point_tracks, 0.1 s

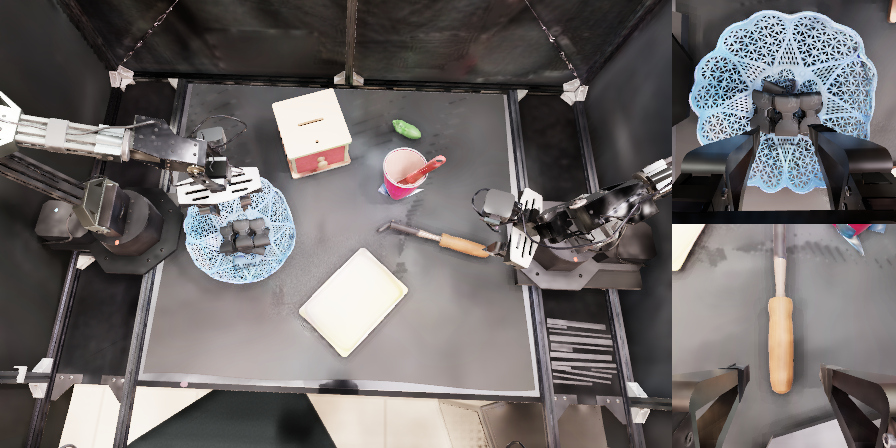R 320 28 907, -39 18 90, 31 -90 31, 52. L -216 -32 891, -1 34 94, 98 -20 9, 42. Camera 964, 0 -33 -94
0: (536.3, 227.6, 0.798)
1: (486.1, 253.1, 0.895)
2: (493.0, 221.7, 0.918)
10: (215.9, 183.6, 0.778)
11: (245.3, 205.6, 0.893)
12: (215.2, 211.5, 0.888)

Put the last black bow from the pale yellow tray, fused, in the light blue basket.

0: (537.4, 227.5, 0.791)
1: (486.3, 253.7, 0.887)
2: (493.0, 221.5, 0.910)
10: (215.9, 182.2, 0.771)
11: (246.6, 204.2, 0.886)
12: (216.1, 210.6, 0.882)
